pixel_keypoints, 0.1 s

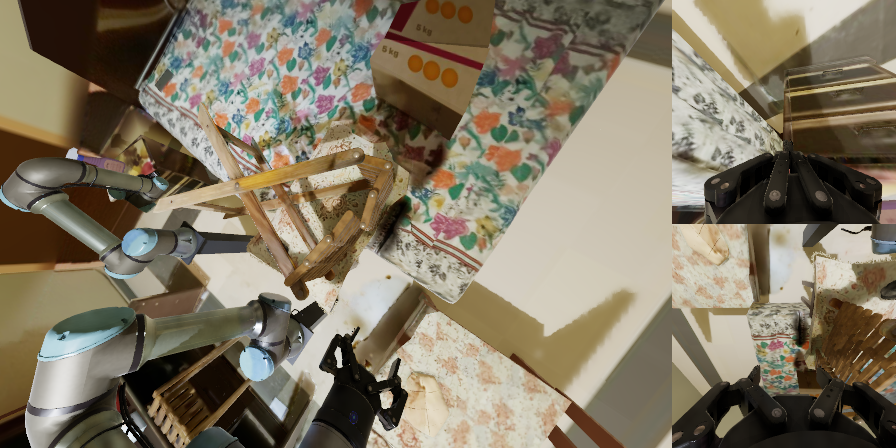R 80 237 427, 48 -32 82, -80 -55 25, 87. L -1161 -327 1411, -2 -52 85, -90 39 22, 0. Camera 1458, -27 -10 -96

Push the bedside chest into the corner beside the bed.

R515771500565710498517651502 L308435498321425498323423498
